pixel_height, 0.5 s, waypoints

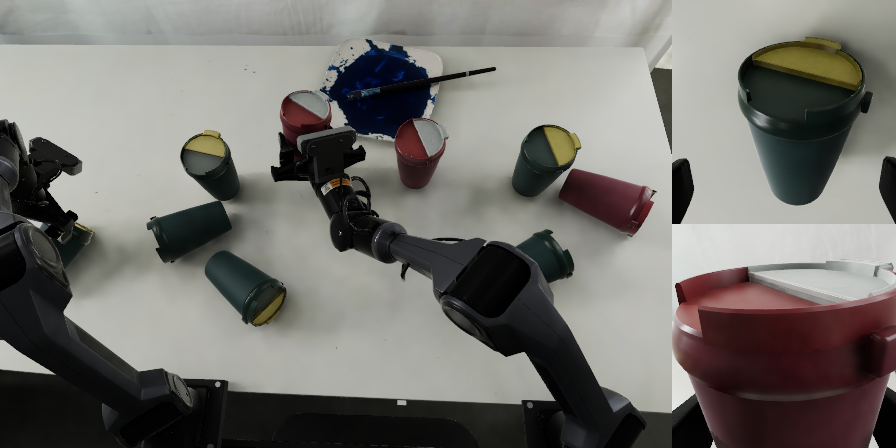R -114 716 472, -39 19 90, 91 23 34, 78. L -579 725 328, -31 94 -12, 85 22 -48, 99. Camera 843, -8 92 39, 100 8 0

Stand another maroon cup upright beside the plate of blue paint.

R342158079518530477482 L040221119500500500501
